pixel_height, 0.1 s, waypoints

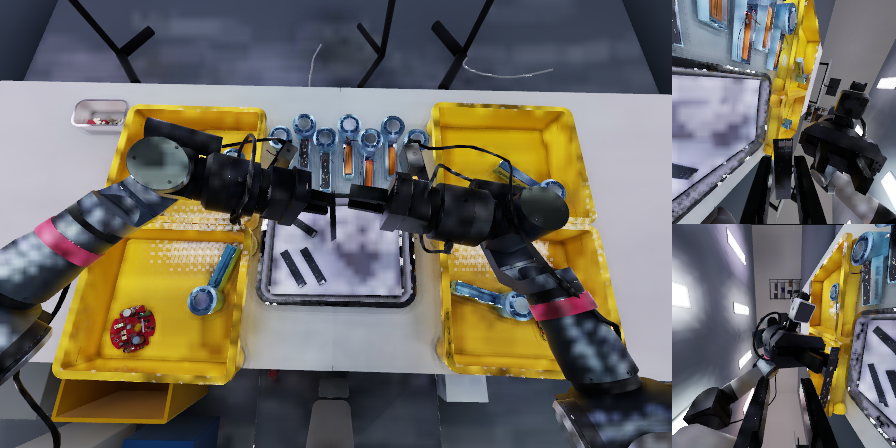R 26 388 159, -98 0 18, 0 100 1, 29. L -16 446 168, 90 44 -3, 44 -88 16, 19. Camera 622, 0 96 28, 100 0 0

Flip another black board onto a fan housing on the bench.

R353197234500499501499 L326190204509501474481
